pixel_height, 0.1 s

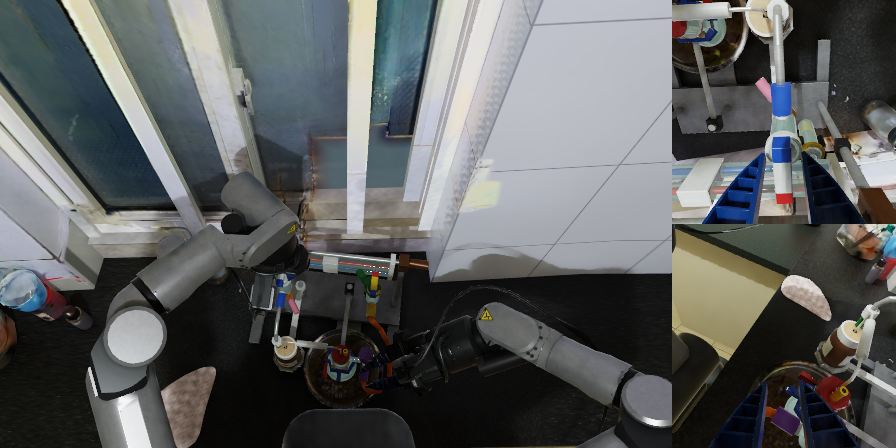R 49 1097 218, -83 52 -20, -37 -25 89, 25. L -128 1024 409, 0 100 1, -99 0 13, 28. Camera 1316, -1 89 45, 100 2 0

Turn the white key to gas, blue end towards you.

R370377219500500500501 L279269319500500500501
